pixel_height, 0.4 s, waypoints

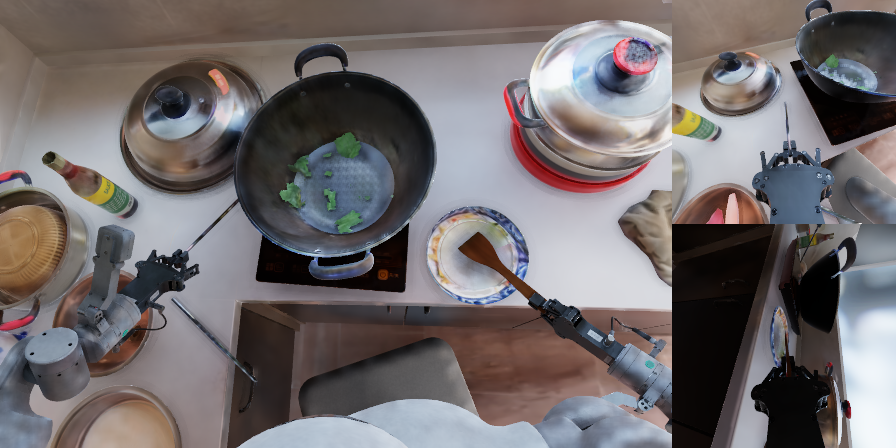R 245 800 112, -70 27 67, -16 -96 22, 7. L -368 730 193, 26 63 73, 95 -1 -33, 6. Camera 873, -12 94 31, 99 12 0

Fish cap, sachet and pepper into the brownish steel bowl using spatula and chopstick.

R537302069500500500493 L182267125489500504494
